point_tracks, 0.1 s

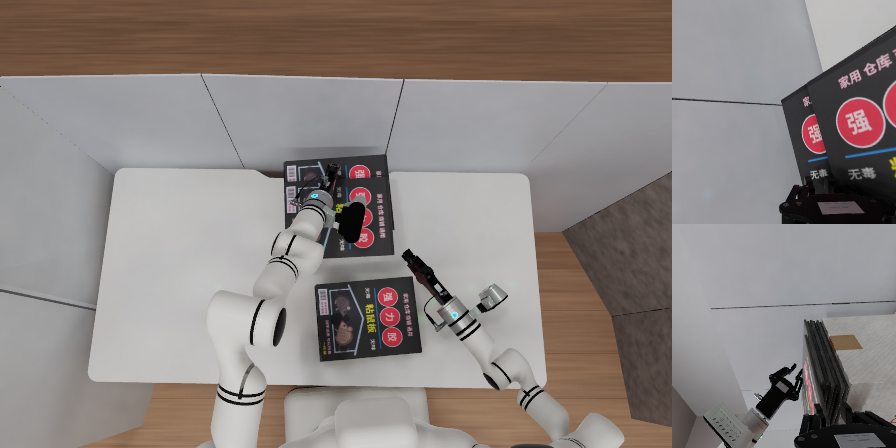R 166 74 1147, -62 -75 21, 1 26 97, 26. L -2 -123 1181, 22 -53 82, -18 81 56, 19. Camera 1372, 0 -26 -97
0: (443.1, 297.0, 1.122)
1: (409.5, 254.1, 1.125)
2: (406.8, 258.0, 1.169)
10: (323.0, 196.7, 1.082)
11: (333.6, 179.3, 1.192)
12: (336.5, 165.0, 1.170)

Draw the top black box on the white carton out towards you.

0: (443.1, 297.0, 1.122)
1: (409.5, 254.0, 1.124)
2: (406.8, 258.0, 1.169)
10: (321.2, 202.7, 1.063)
11: (332.1, 184.6, 1.173)
12: (334.8, 169.8, 1.150)
